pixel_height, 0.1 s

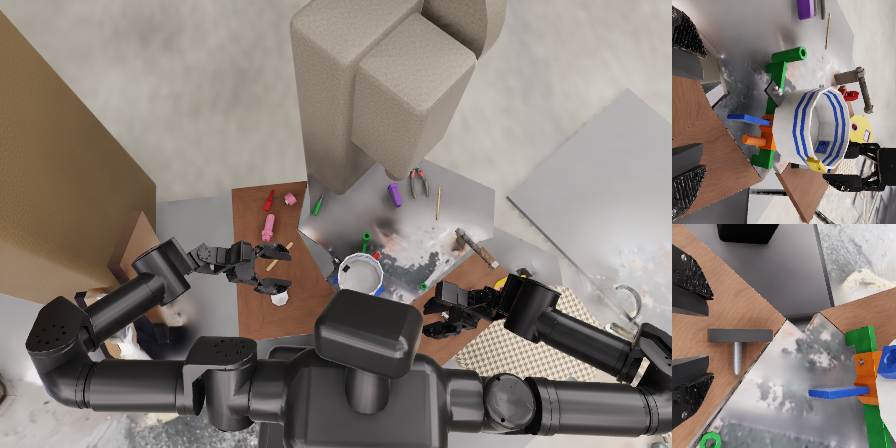R 256 1255 156, -52 85 -6, 18 17 97, 35. L -112 1171 272, 82 57 3, 4 0 -100, 55. Camera 1302, 1 95 32, 100 -1 0

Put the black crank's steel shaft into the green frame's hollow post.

R423321037499500500499 L289271131500500500501
